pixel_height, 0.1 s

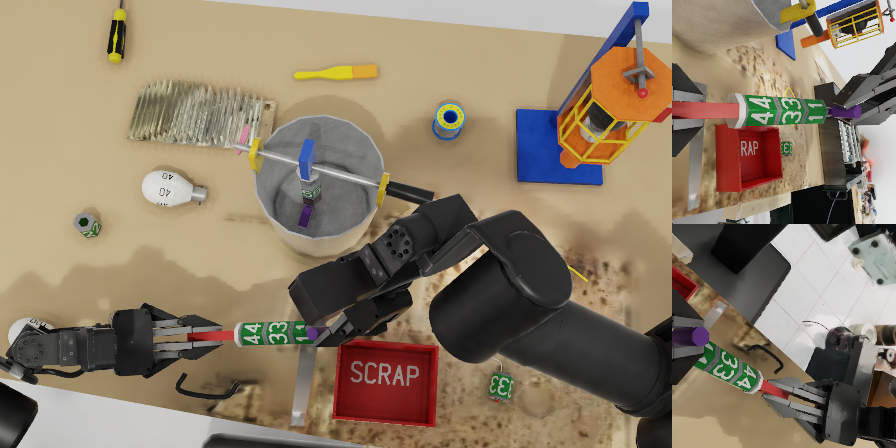R -14 853 116, -50 81 -33, -50 4 86, 14. L -163 951 120, 92 37 12, 5 18 -98, 12. Camera 1087, 0 96 27, 100 0 0

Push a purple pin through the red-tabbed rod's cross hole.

R327328228500500500486 L209336136500500500488
